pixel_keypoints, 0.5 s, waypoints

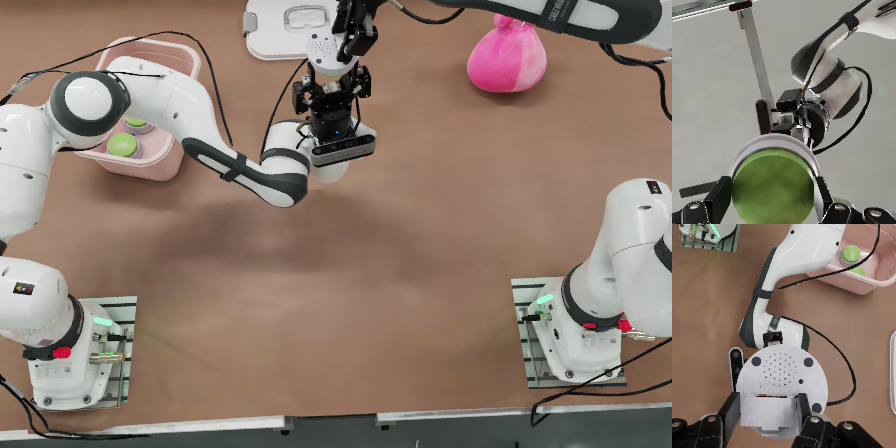R 10 -280 854, -28 40 87, -14 -91 38, 48. L -4 -262 907, 3 -40 -92, 95 -27 14, 66. Camera 1195, -1 -39 -92

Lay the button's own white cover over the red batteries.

R534139498508235508505214489 L496326500511256497483265503
